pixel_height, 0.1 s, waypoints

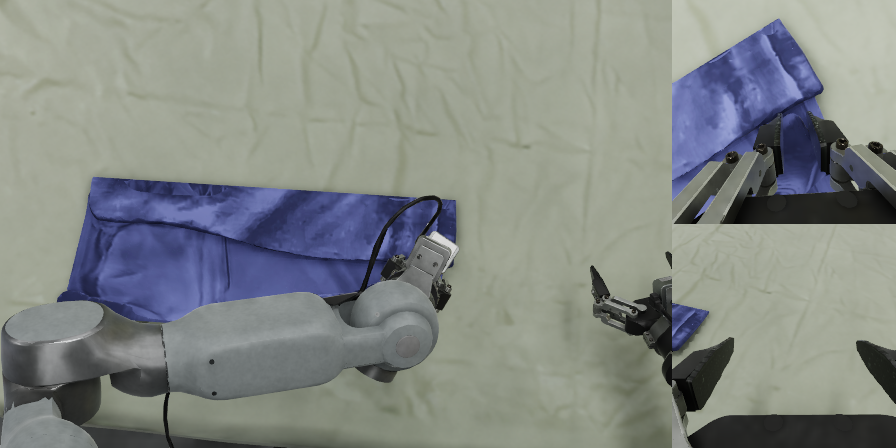R 381 1156 247, -16 58 80, 98 -1 19, 100. L 122 1250 254, 18 91 37, 87 3 -50, 20. Camera 1304, 0 97 25, 100 0 0

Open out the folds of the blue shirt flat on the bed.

L399263059502528503499
